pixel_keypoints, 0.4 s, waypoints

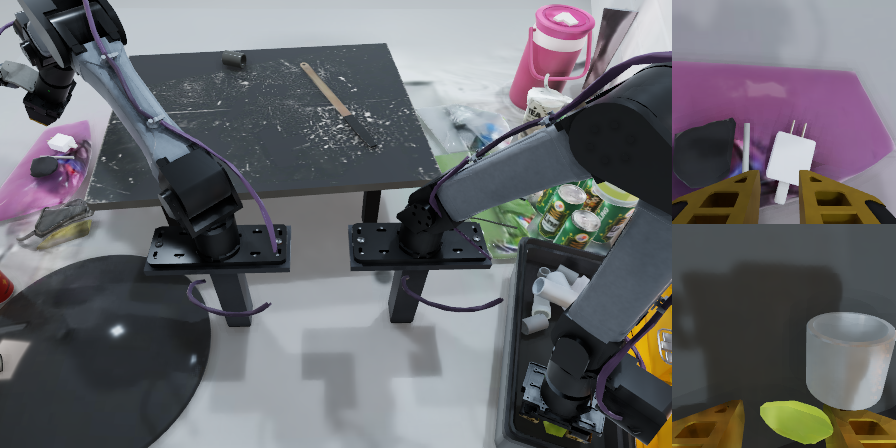R 318 290 669, 16 71 69, 85 25 -46, 35. L -633 -237 985, -62 40 68, 6 -83 55, 15. Camera 770, 2 -64 -77

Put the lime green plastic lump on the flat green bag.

R731739501701788494731807503 L221287500212331498207344502
